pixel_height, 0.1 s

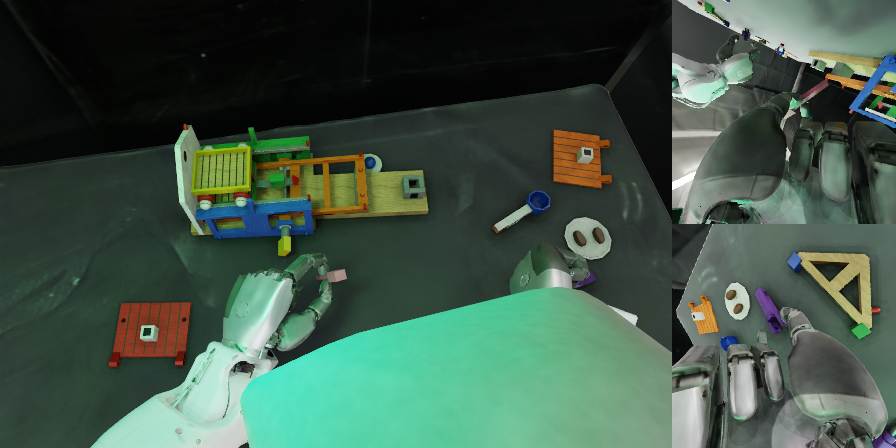R 350 755 242, 73 64 26, 33 1 -95, 41, tips -50 -70 200, -47 -121 200, -25 -78 97, -5 -81 92, 14 -86 82. L -11 693 235, 72 46 52, -35 -41 84, 3, tips -40 88 190, -41 99 190, -27 76 99, -5 78 94, 13 84 84. Camera 799, 0 91 42, 100 0 0

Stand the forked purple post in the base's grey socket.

R563285041500500500502t500499500m500500500 L328276106500500500497t500500500i500500500l500500500
